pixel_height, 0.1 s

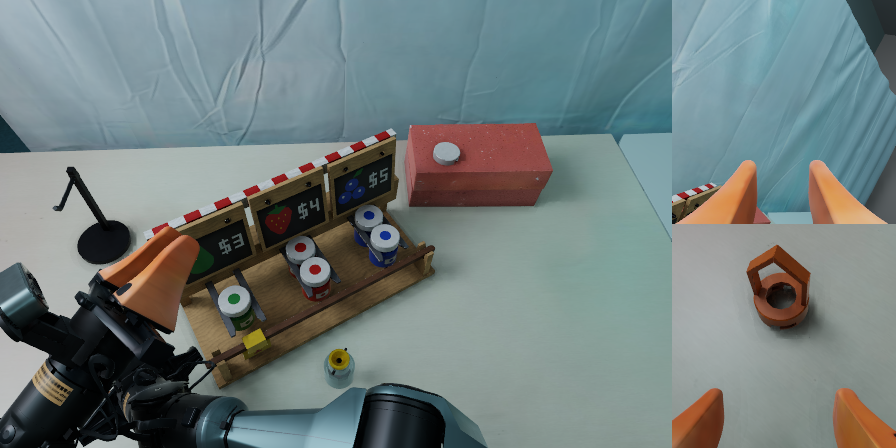R -278 683 235, -49 76 43, 73 8 68, 61. L -143 370 250, 56 -34 76, 61 -46 -65, 29. Camera 746, 0 80 60, 100 0 0

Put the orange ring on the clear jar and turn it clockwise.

R126373060513512501501 L175246376500500500501
